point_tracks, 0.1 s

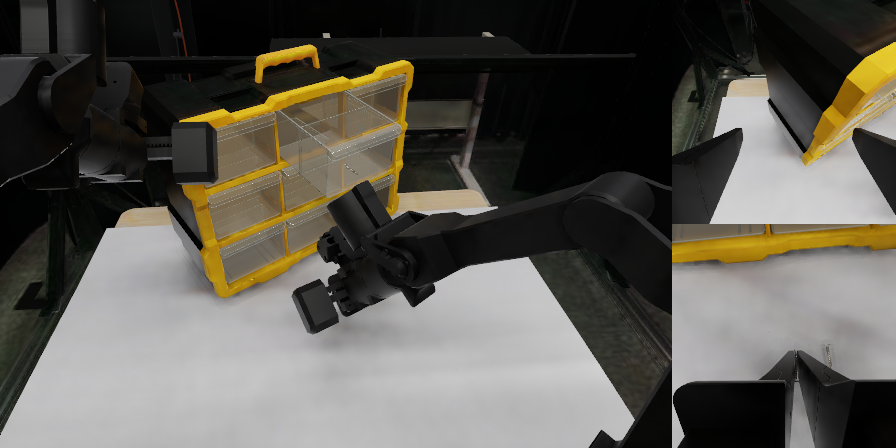R 13 109 651, -31 33 89, 85 -32 42, 1. L -222 -67 509, -7 2 100, 100 -4 7, 85. Camera 538, 0 -78 -62
0: (375.7, 278.8, 0.544)
1: (338.8, 298.3, 0.647)
2: (350.2, 293.0, 0.656)
10: (99.9, 147.2, 0.390)
11: (194.0, 166.3, 0.513)
12: (102.7, 169.2, 0.506)

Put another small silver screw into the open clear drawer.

0: (399.1, 242.9, 0.495)
1: (353.3, 262.9, 0.600)
2: (365.5, 258.8, 0.608)
10: (99.9, 147.2, 0.390)
11: (194.0, 166.2, 0.513)
12: (102.7, 169.2, 0.506)
